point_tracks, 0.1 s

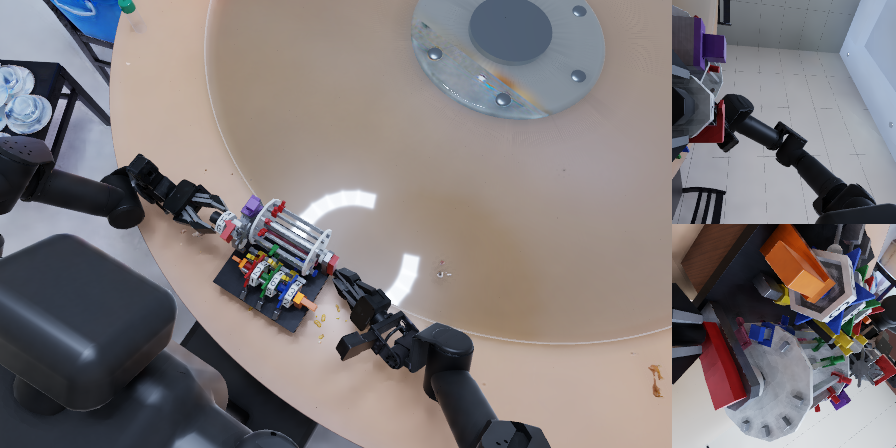R 14 122 928, -61 -63 48, 33 -75 -57, 18. L -255 -11 879, 83 40 -40, -52 81 -27, 42. Camera 1010, 0 -30 -95
0: (377.1, 317.7, 0.871)
1: (339.5, 283.7, 0.939)
2: (345.2, 272.3, 0.917)
10: (178.8, 197.8, 0.927)
11: (208.0, 230.6, 0.871)
12: (225.3, 207.1, 0.888)

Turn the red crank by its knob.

0: (376.6, 318.9, 0.869)
1: (340.2, 282.1, 0.932)
2: (343.2, 276.1, 0.921)
10: (178.8, 197.9, 0.927)
11: (207.9, 230.6, 0.871)
12: (225.2, 207.1, 0.887)
